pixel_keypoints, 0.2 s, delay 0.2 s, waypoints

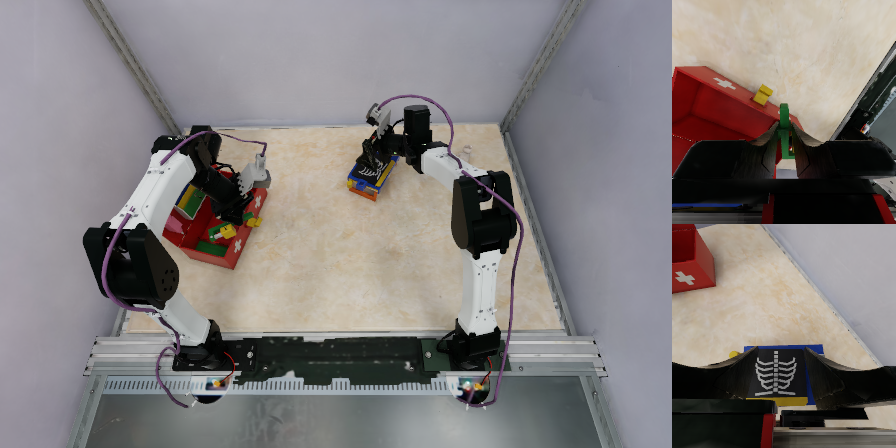R 85 -215 967, -77 -23 59, 52 -76 39, 73. L -244 -16 833, 45 43 78, 33 74 -59, 20. Camera 862, -3 -48 -88

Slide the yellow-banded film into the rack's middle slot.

R564398497519409493533377495 L359470543388508555388498539
